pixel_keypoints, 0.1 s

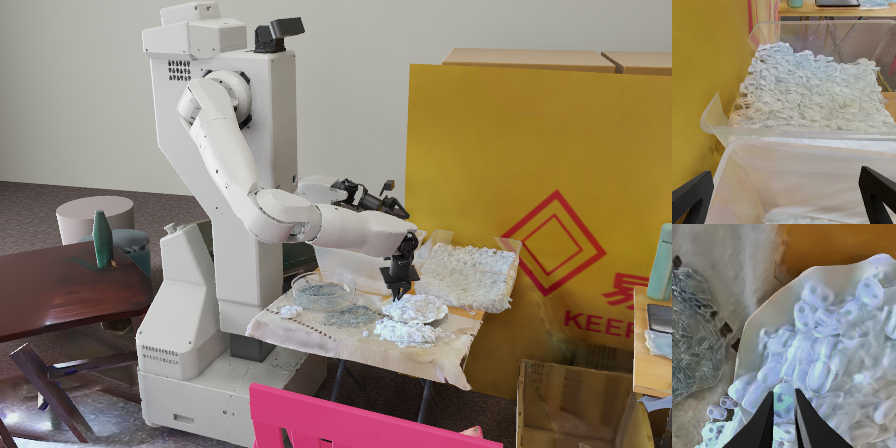R 173 212 1874, -7 82 57, 98 -7 21, 13. L 221 -13 2141, 88 45 -16, -33 33 -88, 89. Camera 902, 0 -94 -34

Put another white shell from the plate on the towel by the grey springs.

R565556497556605498565604497
